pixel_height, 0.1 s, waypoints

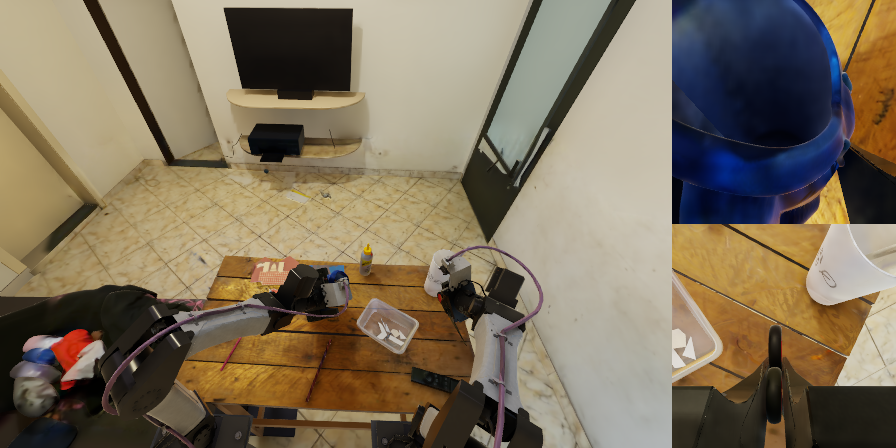R 299 680 374, -23 63 74, 92 -11 39, 8. L -49 731 434, 52 61 60, 26 55 -79, 83. Camera 832, 0 71 71, 100 0 0

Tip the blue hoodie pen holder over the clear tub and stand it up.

R445301152500499500492 L320295104489507476459
